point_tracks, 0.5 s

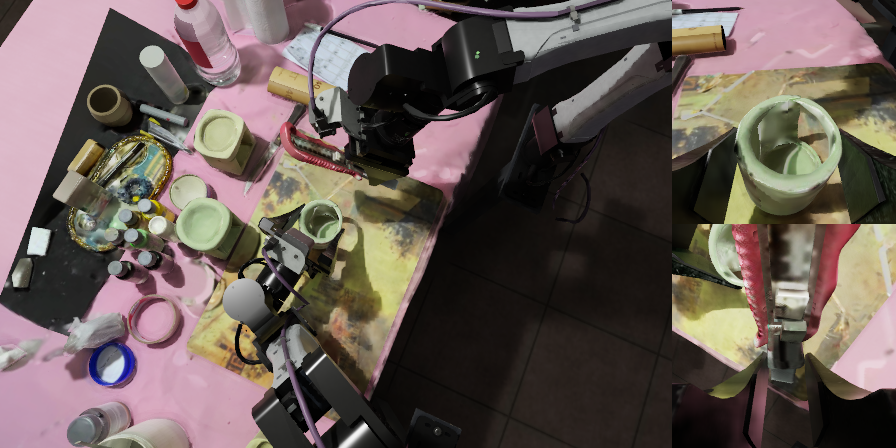R 57 -84 677, -50 40 77, -5 -90 44, 29. L -27 -4 737, 53 -82 21, 85 52 -12, 75. Camera 787, 0 -22 -98
0: (422.2, 126.4, 0.585)
1: (373.6, 184.1, 0.666)
2: (371.0, 157.5, 0.688)
10: (280.8, 281.4, 0.712)
11: (343.9, 236.2, 0.731)
12: (296.7, 207.2, 0.743)

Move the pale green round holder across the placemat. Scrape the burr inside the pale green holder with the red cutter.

0: (397.9, 142.0, 0.625)
1: (385.9, 179.7, 0.738)
2: (390.0, 169.7, 0.743)
10: (280.9, 281.3, 0.712)
11: (333.8, 229.9, 0.733)
12: (306.7, 213.3, 0.740)
